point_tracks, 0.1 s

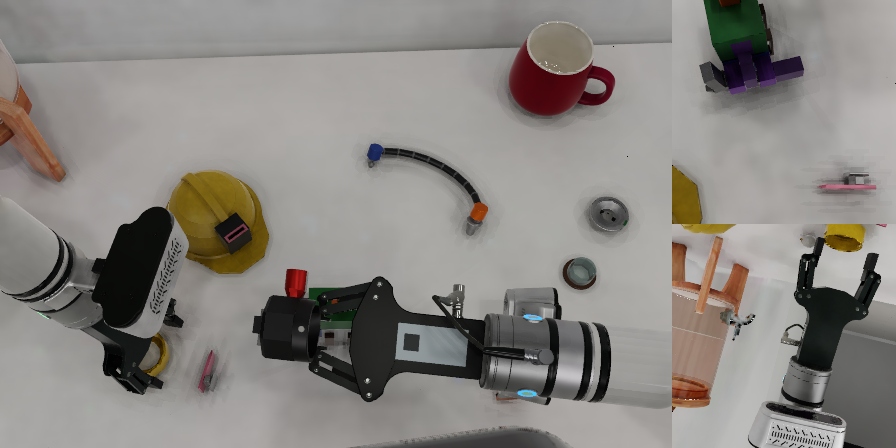R -27 80 553, -99 -10 5, -11 98 -17, 18. L -179 127 747, 25 45 85, -23 89 -40, 59. Camera 775, 0 -43 -90
0: (460.2, 348.5, 0.547)
1: (302.7, 305.9, 0.556)
2: (296.9, 356.6, 0.550)
10: (97.2, 306.6, 0.644)
11: (146.6, 387.1, 0.731)
12: (172.1, 312.8, 0.763)

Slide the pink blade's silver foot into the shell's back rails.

0: (460.2, 348.3, 0.547)
1: (301.7, 314.7, 0.555)
2: (297.9, 347.5, 0.551)
10: (99.1, 310.7, 0.643)
11: (148.4, 392.3, 0.729)
12: (174.7, 317.8, 0.761)
